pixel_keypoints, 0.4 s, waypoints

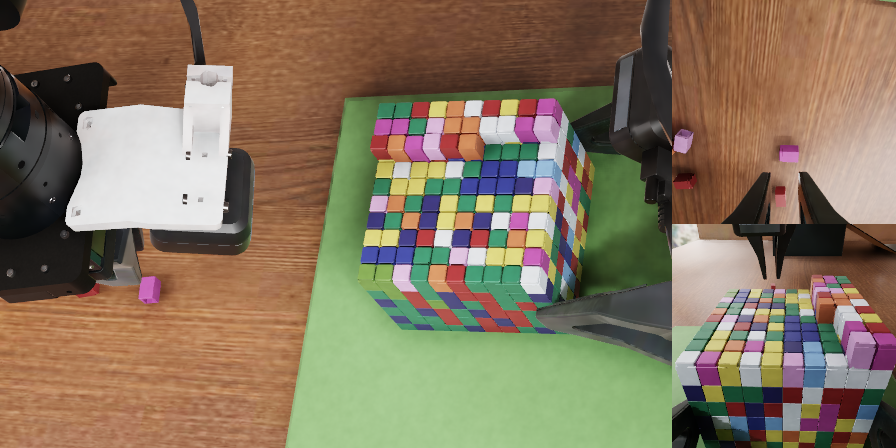R 105 1 757, -86 7 51, 16 -91 38, 81. L -101 15 825, 36 39 85, -4 91 -41, 15. Camera 698, -37 -41 -83

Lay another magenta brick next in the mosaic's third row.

R922474500732659501755356499 L174355508295591505283486511
